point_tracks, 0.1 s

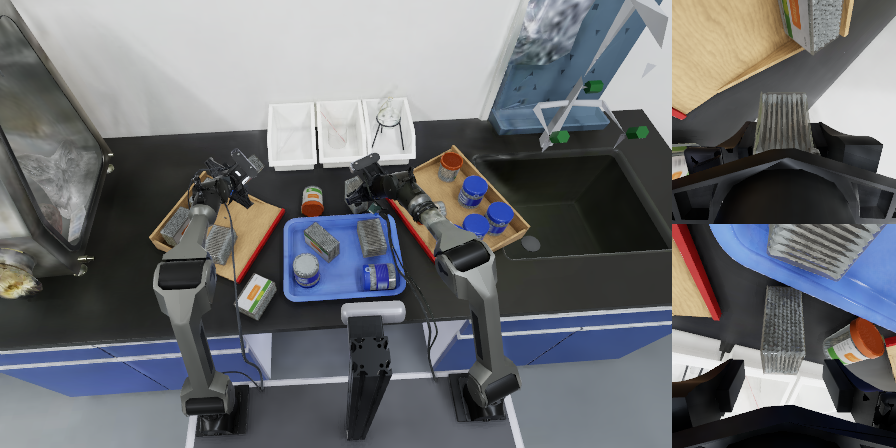R 79 -97 1156, -32 -2 95, -85 45 -28, 72. L -279 -124 1139, 3 -25 97, -65 -74 -17, 45. Camera 1032, -1 -55 -83
0: (381.8, 187.2, 1.043)
1: (377.1, 183.0, 1.169)
2: (350.2, 196.9, 1.144)
10: (223.8, 186.8, 1.023)
11: (228.5, 171.1, 1.133)
12: (244.7, 188.7, 1.144)

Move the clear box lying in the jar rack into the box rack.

0: (381.9, 186.7, 1.041)
1: (377.0, 182.2, 1.167)
2: (350.2, 195.9, 1.142)
10: (212.4, 187.3, 1.026)
11: (221.9, 180.6, 1.144)
12: (235.1, 191.6, 1.145)
